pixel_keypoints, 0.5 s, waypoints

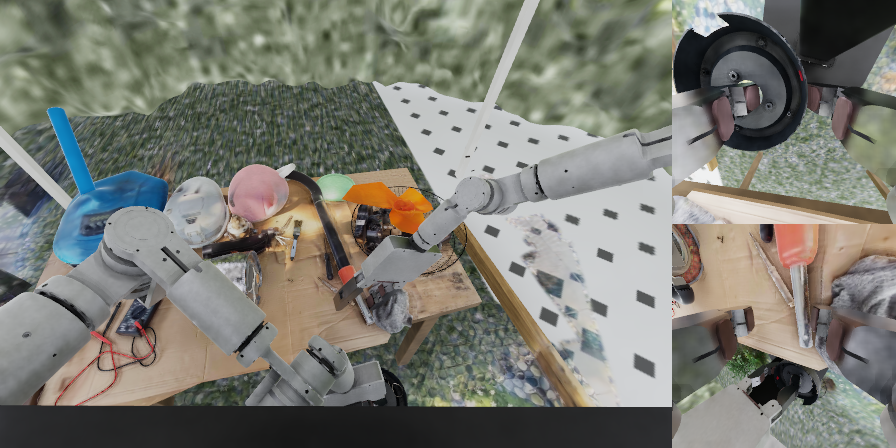R 56 227 829, -45 64 62, 87 16 47, 100. L 59 485 770, 17 65 74, -97 25 1, 62. Base. Head 0 50. Camera 1522, 0 -65 -76

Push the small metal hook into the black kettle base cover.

R543587497500620495538621499 L516758501508778500535767500 B500500500 E501501
